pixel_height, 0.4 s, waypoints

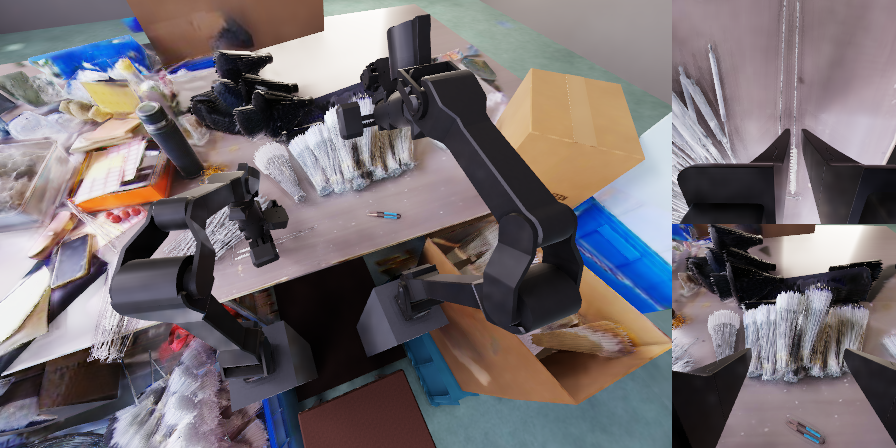R 77 326 473, -23 62 75, 95 -2 30, 86. L -204 598 298, 0 100 -2, 42 -2 -91, 10. Camera 621, 0 85 52, 100 1 0

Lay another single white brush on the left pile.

R372117295500500500500 L265247012500500500490
